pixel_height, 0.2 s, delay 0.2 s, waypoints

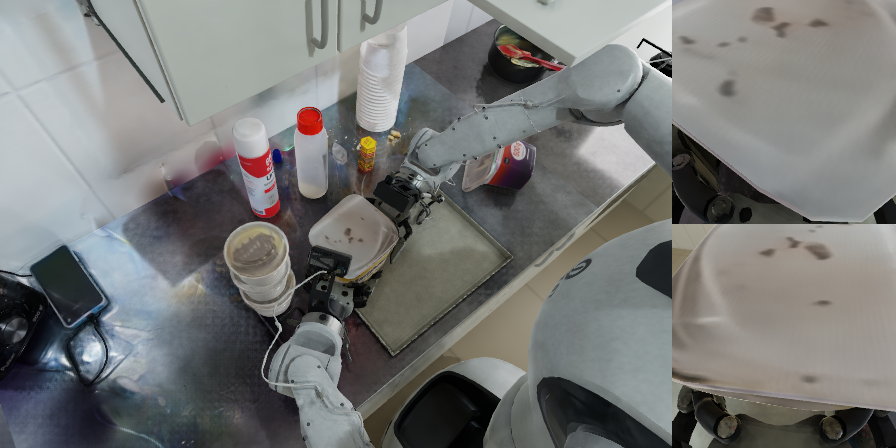R 62 772 419, -62 29 -73, -77 0 64, 119. L 28 775 385, 28 25 92, 96 -1 -29, 120. Camera 820, 1 85 52, 100 -1 0

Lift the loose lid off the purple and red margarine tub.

R372236049500500500501 L346269044500490500501
